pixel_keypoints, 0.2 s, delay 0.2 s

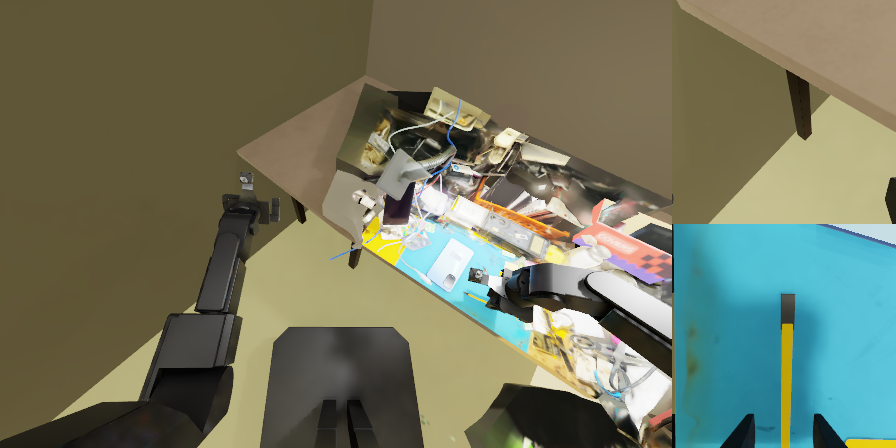R 398 197 546, -1 49 87, 45 -77 45, 27. L -234 -71 640, -7 -45 89, 99 7 12, 99. Base. Camera 597, 0 -50 -86

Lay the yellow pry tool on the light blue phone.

R685601531649631523651601528
